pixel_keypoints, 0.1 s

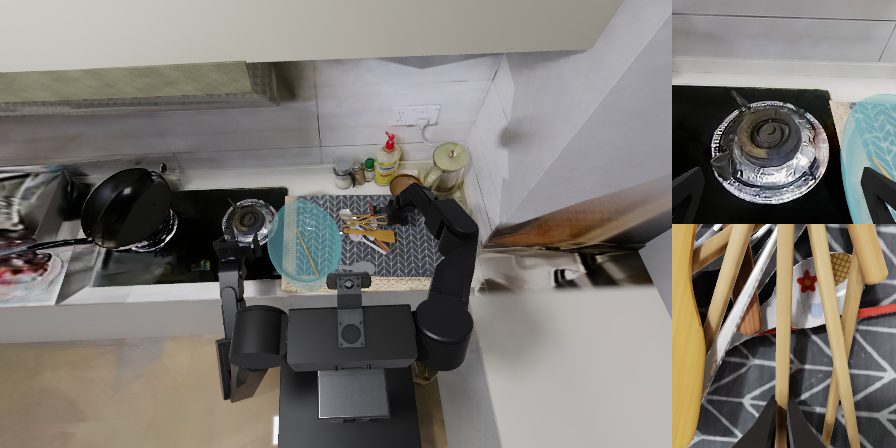R 214 -4 1460, -27 48 84, -6 -88 48, 6. L -321 43 1238, -3 -64 77, 100 -7 -2, 100. Camera 1298, -2 -48 -88

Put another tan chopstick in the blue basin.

R567473494555499497554494493 L399556500422517500390520500
